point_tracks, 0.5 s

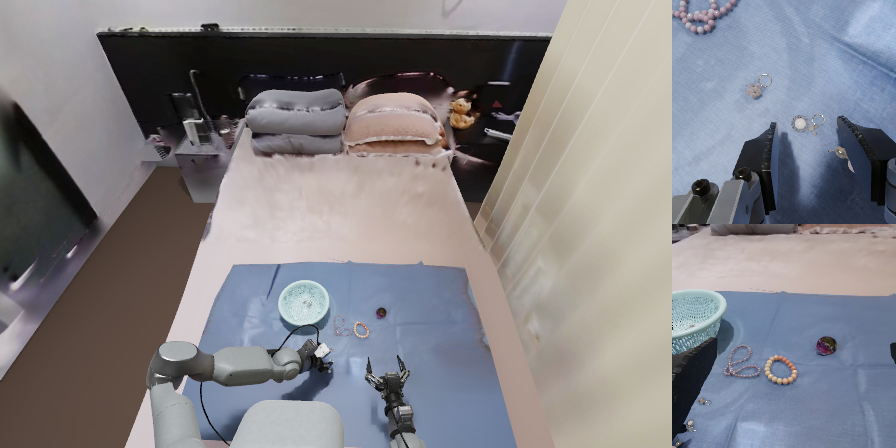R 160 452 1159, -10 -54 84, 100 -5 8, 100. L -31 546 1361, 43 32 85, 63 57 -53, 36. Camera 1395, 0 -69 -73
0: (390.9, 389.9, 1.059)
1: (365.4, 358.0, 1.154)
2: (400.1, 355.0, 1.164)
10: (313.8, 360.8, 1.259)
11: (332.6, 365.7, 1.346)
12: (324.0, 354.8, 1.376)

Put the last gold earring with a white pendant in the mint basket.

10: (315.0, 361.9, 1.276)
11: (333.2, 366.7, 1.363)
12: (324.9, 356.2, 1.392)
